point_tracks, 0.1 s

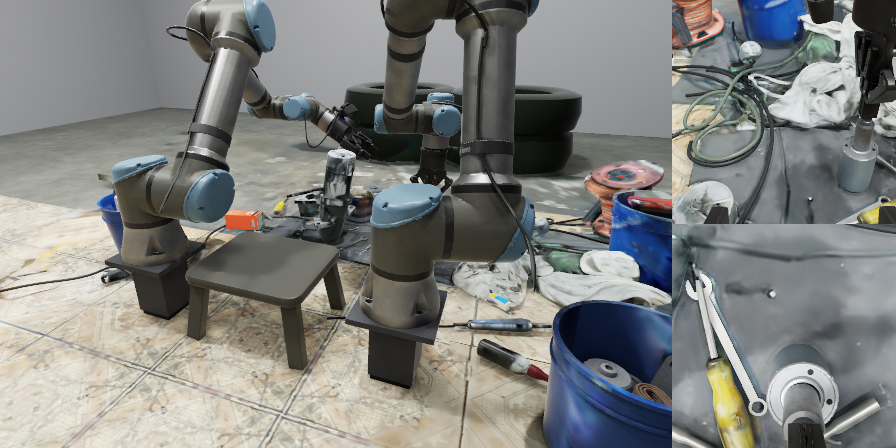R 287 -64 1260, 0 92 40, 93 15 -34, 4. L 126 -236 1391, 78 60 -15, -44 36 -82, 75. Camera 620, 0 -92 -40
0: (432.7, 165.4, 1.212)
1: (425.2, 202.8, 1.264)
2: (433.0, 203.8, 1.256)
10: (345.2, 134.7, 1.409)
11: (367.7, 157.9, 1.352)
12: (377.8, 151.8, 1.430)

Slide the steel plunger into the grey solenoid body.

0: (432.7, 167.3, 1.214)
1: (425.7, 204.7, 1.265)
2: (432.4, 205.5, 1.258)
10: (345.2, 134.6, 1.409)
11: (367.7, 157.9, 1.351)
12: (377.9, 151.8, 1.430)
